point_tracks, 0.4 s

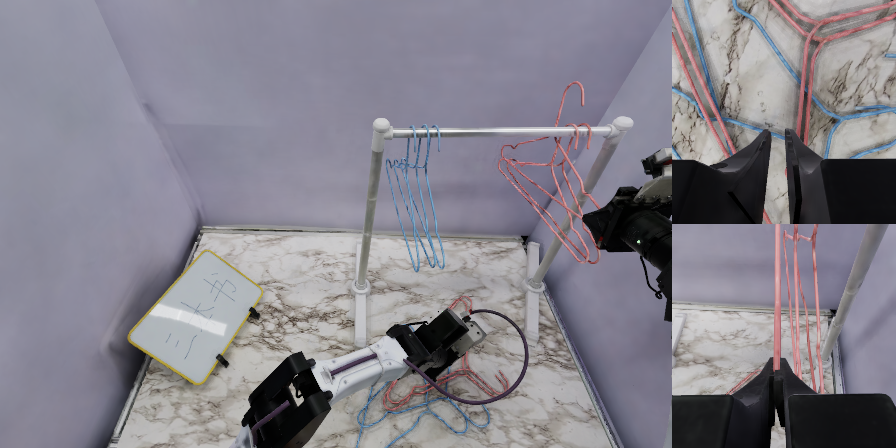R 447 -14 602, 0 -53 85, 100 -3 -2, 3. L 239 337 827, 55 34 76, 47 63 -62, 15. Camera 896, 1 -69 -72
0: (645.0, 258.6, 0.500)
1: (586.1, 216.3, 0.602)
2: (599.5, 215.9, 0.602)
10: (417.3, 362.9, 0.735)
11: (440.5, 371.2, 0.816)
12: (431.1, 358.3, 0.838)

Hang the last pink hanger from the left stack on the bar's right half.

0: (638.2, 275.8, 0.516)
1: (581.8, 230.7, 0.616)
2: (593.0, 230.1, 0.616)
10: (413.1, 349.6, 0.726)
11: (437.4, 350.4, 0.814)
12: (426.2, 339.7, 0.833)
